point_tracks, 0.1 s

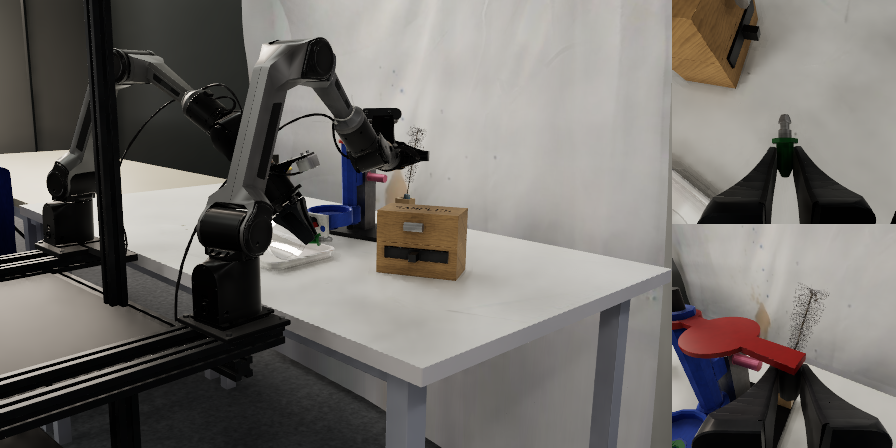R 124 -144 1447, 29 -7 95, 96 5 -29, 17. L -50 17 1217, 59 80 5, -20 21 -96, 14. Camera 349, 0 -98 -20
0: (381.9, 154.0, 1.333)
1: (386.6, 155.2, 1.453)
2: (403.7, 155.5, 1.442)
10: (267.2, 178.7, 1.211)
11: (305.4, 235.8, 1.200)
12: (310.1, 231.5, 1.233)

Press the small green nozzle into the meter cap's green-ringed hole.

0: (381.9, 153.9, 1.333)
1: (390.5, 155.2, 1.450)
2: (399.8, 155.3, 1.444)
10: (252.3, 165.3, 1.232)
11: (290.1, 221.2, 1.233)
12: (292.4, 218.9, 1.253)
